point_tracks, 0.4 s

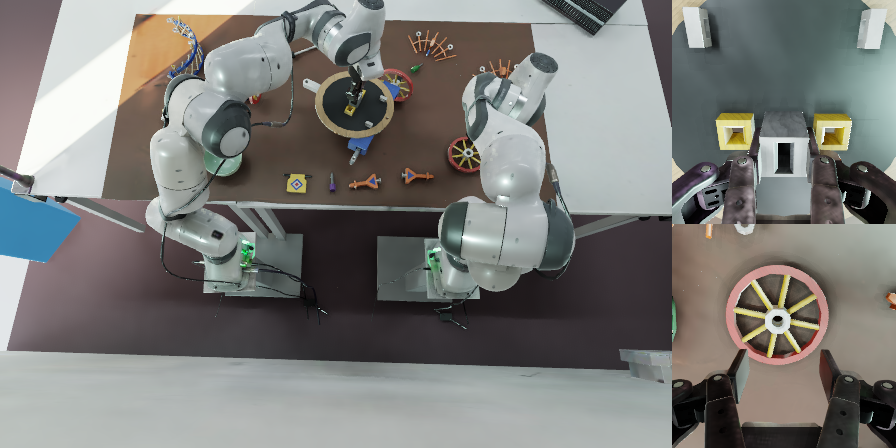R 465 -281 1123, -3 26 96, -92 36 -13, 59. L 68 -424 1152, -5 33 94, -45 84 -31, 33. Camera 1142, 0 -25 -97
0: (496.2, 117.3, 1.008)
1: (488.9, 134.1, 1.129)
2: (467.9, 141.9, 1.118)
10: (360.4, 70.3, 1.038)
11: (352.8, 102.9, 1.143)
12: (359.6, 91.4, 1.160)

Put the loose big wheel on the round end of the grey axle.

0: (491.3, 124.7, 1.043)
1: (486.2, 140.2, 1.162)
2: (465.2, 147.4, 1.155)
10: (360.3, 70.3, 1.038)
11: (355.0, 99.2, 1.148)
12: (357.5, 94.9, 1.155)
